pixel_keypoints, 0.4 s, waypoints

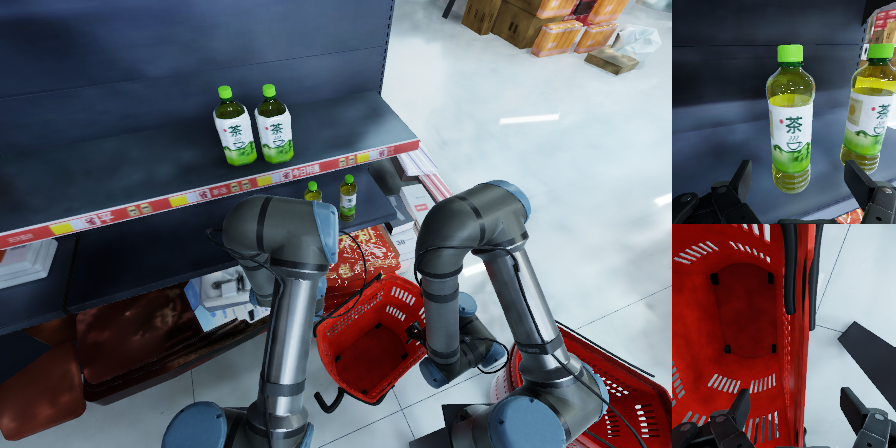R 278 441 1085, -22 72 66, 62 62 -47, 88. L -75 -5 1113, -3 -59 81, 100 0 3, 88. Camera 1517, 3 -63 -78

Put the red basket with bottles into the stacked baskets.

R593673514569681510590715515 L478531500494498500463498500
